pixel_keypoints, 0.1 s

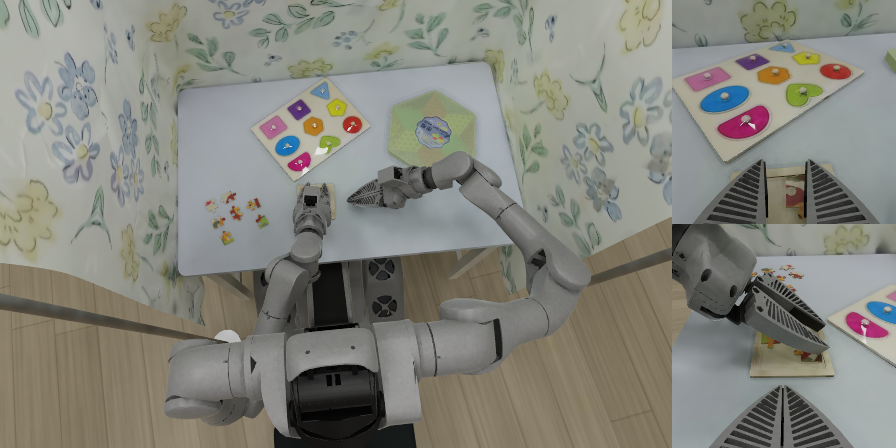R 47 -67 1310, -78 20 59, -2 -95 30, 0. L -58 -104 1333, 4 -56 82, 100 5 -1, 37. Camera 1272, -1 -29 -96

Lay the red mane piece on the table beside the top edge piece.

R552450500516470500516460500 L479477499494445498471443499
